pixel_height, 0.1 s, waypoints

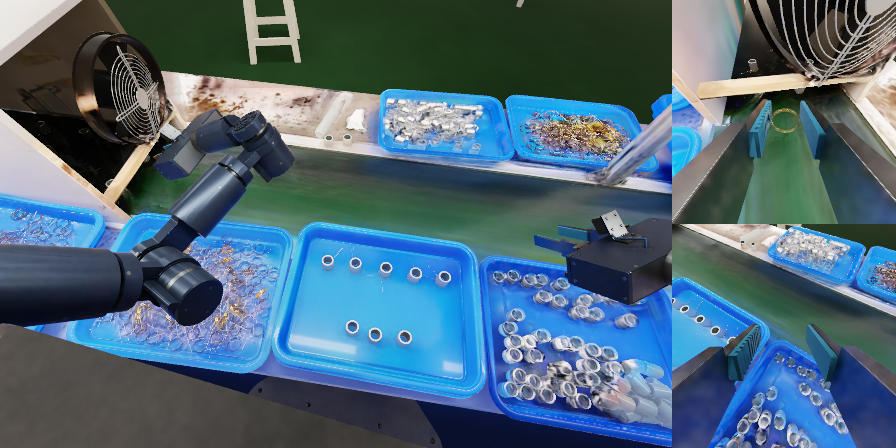R 366 457 265, -27 71 65, 92 0 39, 43. L -393 542 533, -80 52 29, 34 0 94, 27. Base. Head 14 57. Camera 648, 1 85 53, 100 -1 0

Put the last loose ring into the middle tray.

R560231206500498501499 L162149119500500500493 B500500500 E499496
